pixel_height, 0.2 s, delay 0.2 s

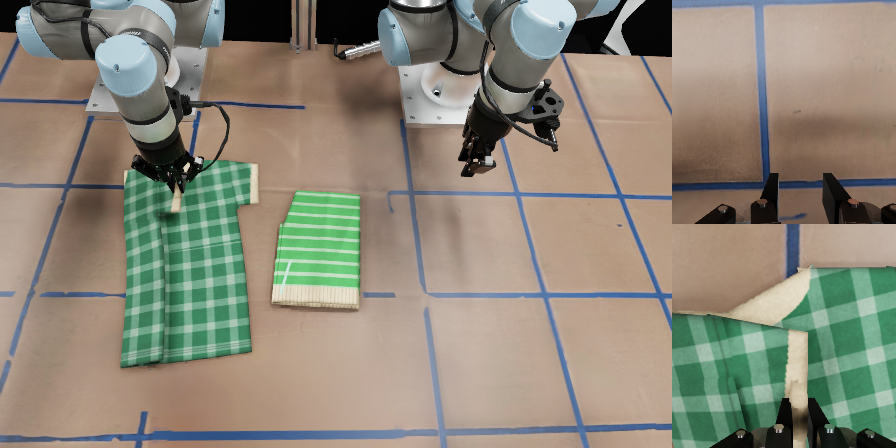R -265 760 513, 0 100 0, 100 0 2, 12. L 293 659 519, 0 100 0, -1 0 -100, 32. Camera 810, 6 86 50, 100 -7 0

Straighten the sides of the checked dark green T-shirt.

R185192027501500500514 L466165151500500500499
